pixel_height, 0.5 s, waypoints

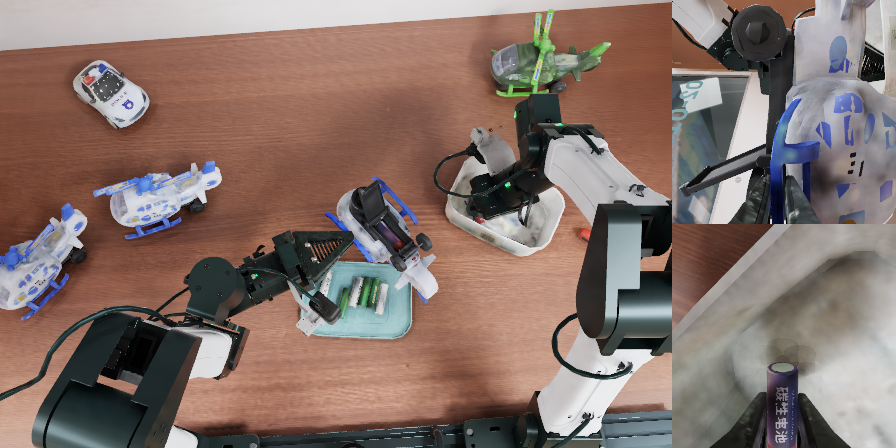R 232 867 326, -32 95 2, 89 29 35, 13. L 10 718 222, 91 -4 42, 3 100 2, 6. Camera 900, 0 95 32, 100 0 0

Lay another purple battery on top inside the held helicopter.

R473188166522489496496 L345241182500500500494
